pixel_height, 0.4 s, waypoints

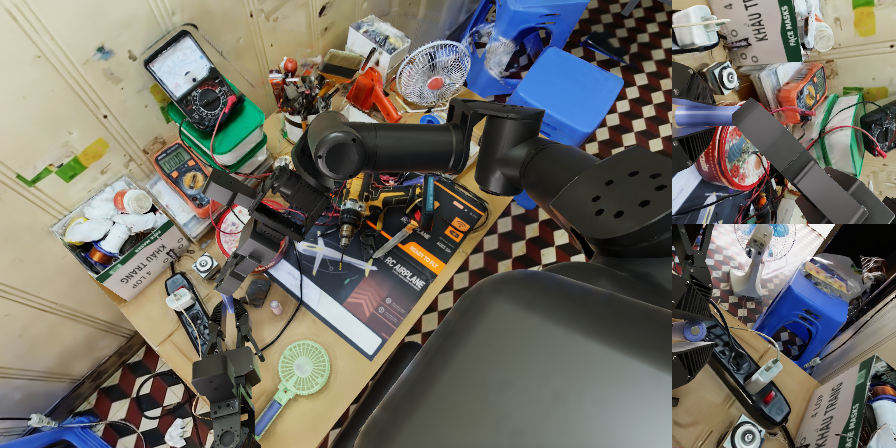R -200 705 183, -61 61 -50, -10 57 81, 18. L -193 734 146, -21 34 92, 98 0 22, 18. Camera 856, 0 92 39, 100 0 0

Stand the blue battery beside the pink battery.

R225286150500499500482 L230308124500500500521
